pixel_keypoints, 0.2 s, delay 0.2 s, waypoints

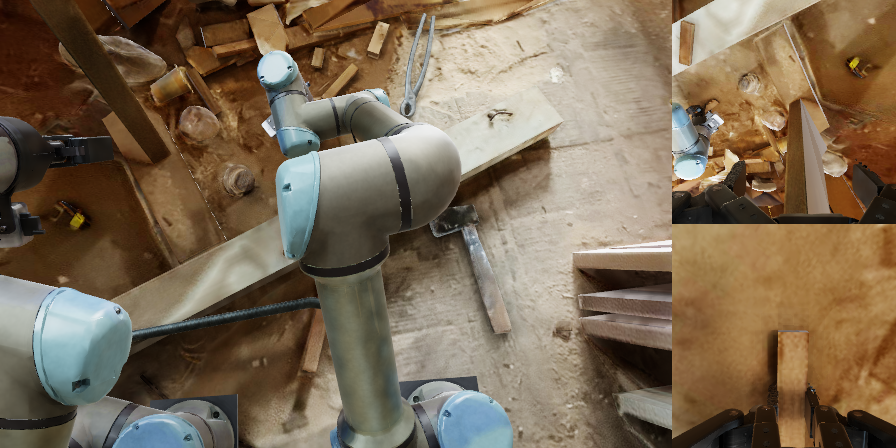R -57 -223 1210, 17 21 96, -61 -75 27, 23. L -336 -92 605, -7 -19 98, -100 6 -6, 87. Camera 1067, 4 -32 -95

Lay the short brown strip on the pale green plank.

R466332416479372427473363422
